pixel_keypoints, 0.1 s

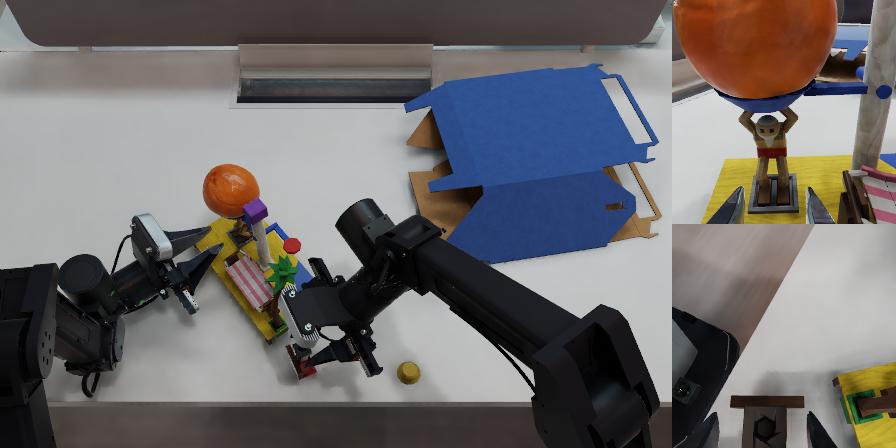R -39 162 829, -64 62 45, -43 -78 46, 45. L -187 25 926, 80 -50 33, 60 69 -41, 32. Camera 867, -1 -53 -85

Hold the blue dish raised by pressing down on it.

R531604500482716499460648501 L307587505387539507369506505
